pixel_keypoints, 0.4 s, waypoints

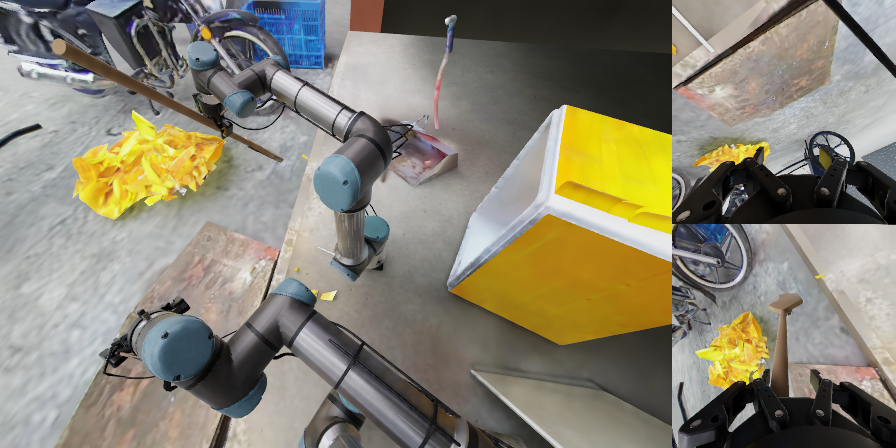R -430 -340 932, -31 28 91, 73 68 4, 68. L -412 214 549, -70 18 70, -54 51 -67, 87. Camera 1239, 0 -53 -85

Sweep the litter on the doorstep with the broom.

R372315460371345464380361460 L319651513278670508331616510
